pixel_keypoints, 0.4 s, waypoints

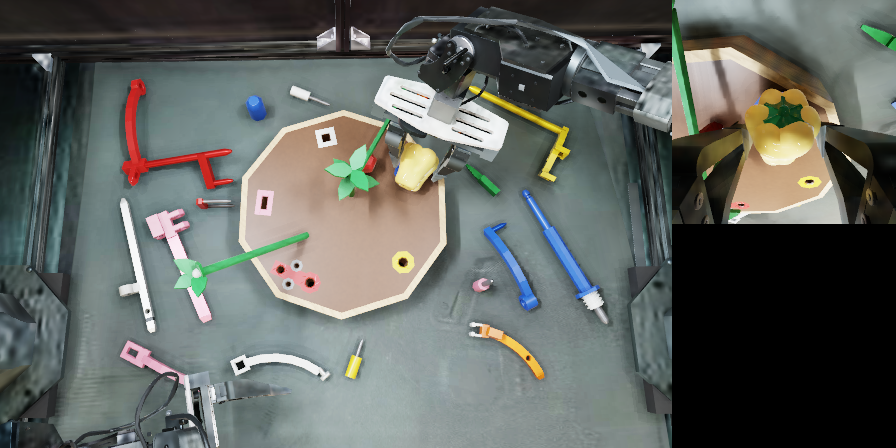R 105 -75 673, -10 43 90, 91 39 -9, 44. L -56 230 598, 94 -11 32, -22 -92 33, 63. Camera 718, -1 -22 -98

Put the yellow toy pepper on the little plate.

R626356410583437422598444431 L345836499445742499459853499
